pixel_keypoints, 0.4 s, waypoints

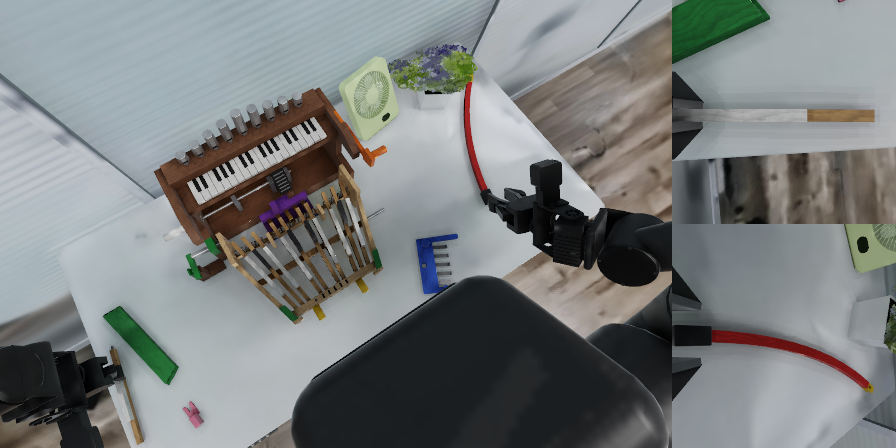R 379 -61 842, -19 -41 89, 95 -29 7, 36. L -457 315 755, 0 31 95, -89 43 -14, 9. Camera 848, 0 -31 -95

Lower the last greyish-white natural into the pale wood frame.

R698491500651467500675454500 L221733392263729409272716410
